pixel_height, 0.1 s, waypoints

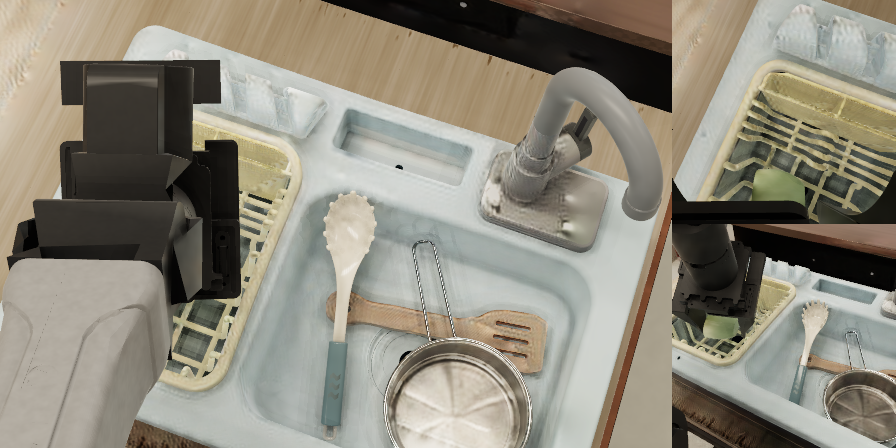R -122 707 220, -10 89 44, 99 9 6, 58. Camera 767, 0 94 34, 100 0 0

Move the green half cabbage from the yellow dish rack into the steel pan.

R162273059500501499465
